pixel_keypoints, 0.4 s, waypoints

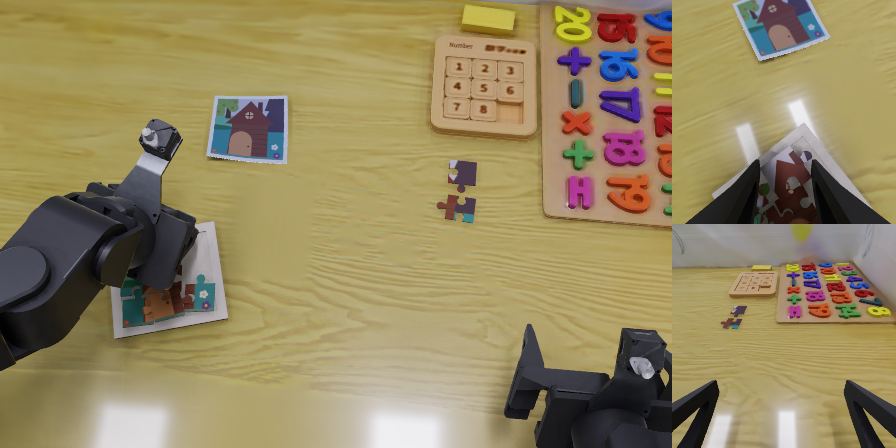R 218 103 723, 6 -64 77, 100 8 -1, 100. L -162 6 821, 25 -5 97, 90 39 -21, 40. Camera 760, 0 -49 -87

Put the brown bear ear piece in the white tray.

R778851500679668500823686500 L262533507349531507300501505
